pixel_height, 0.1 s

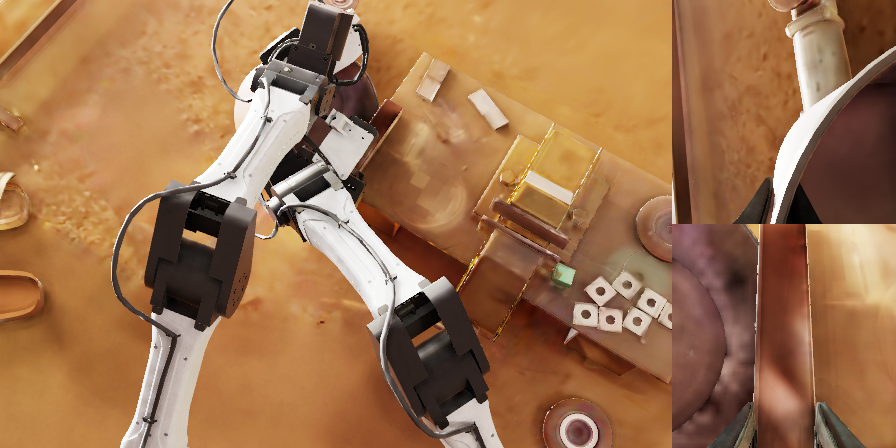R 13 1087 479, 35 75 55, 84 1 -54, 30. L -61 1038 633, -17 73 66, 58 62 -53, 8. Camera 1226, 0 94 35, 100 0 0

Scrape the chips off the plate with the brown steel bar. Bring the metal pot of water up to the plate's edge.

R342174134499500502498 L293060187500500500492
